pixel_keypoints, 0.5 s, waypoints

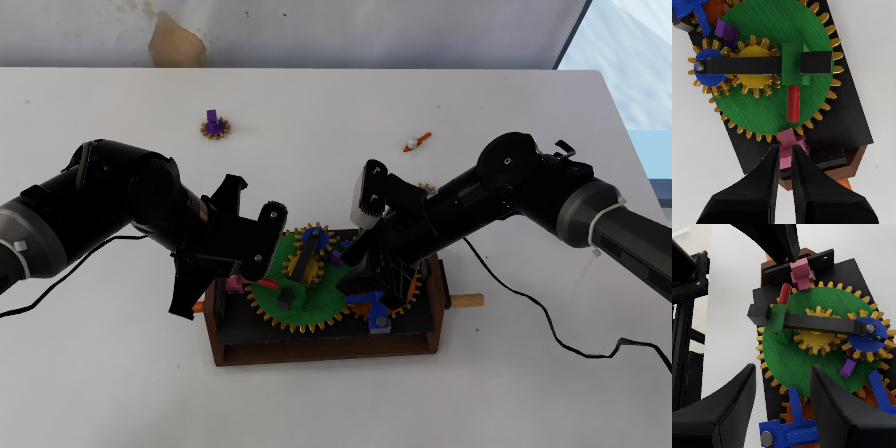R 17 55 574, -70 47 53, 12 -66 74, 39. L -122 49 589, 21 38 90, -30 90 -31, 8. Camera 683, 2 -52 -85

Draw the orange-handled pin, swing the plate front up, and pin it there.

R647507455541568471564538484 L284540533346630499351577525
